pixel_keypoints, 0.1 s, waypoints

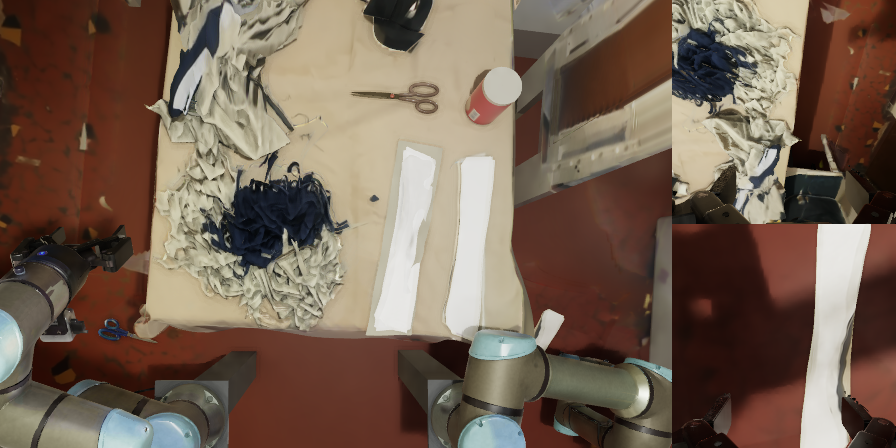R 798 473 1903, -1 10 99, -87 -49 4, 88. L -368 12 851, -1 -40 92, -100 1 -1, 87. Camera 2080, 2 -10 -100

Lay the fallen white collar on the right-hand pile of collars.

R728713541727717539700694538
